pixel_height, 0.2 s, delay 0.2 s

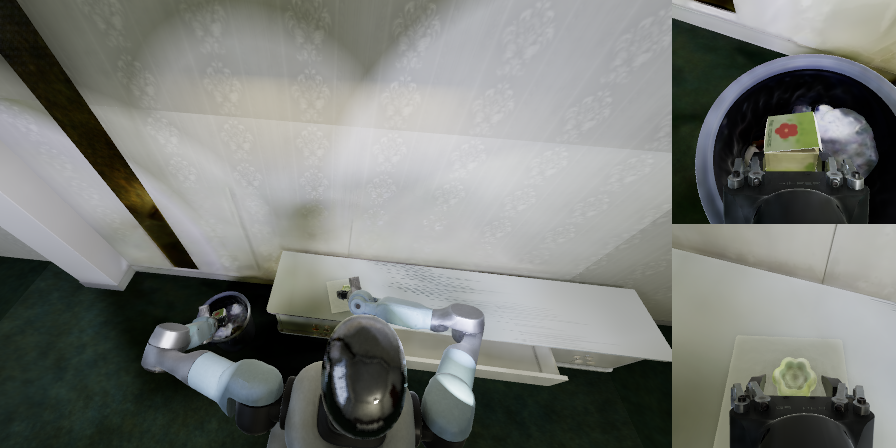R 91 1220 590, -12 82 56, 98 0 21, 70. L -552 1430 517, -14 89 44, 96 0 29, 57. Camera 1556, 2 77 63, 100 -3 0

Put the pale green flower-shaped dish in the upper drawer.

R347290336500500500499 L220320109500500501495
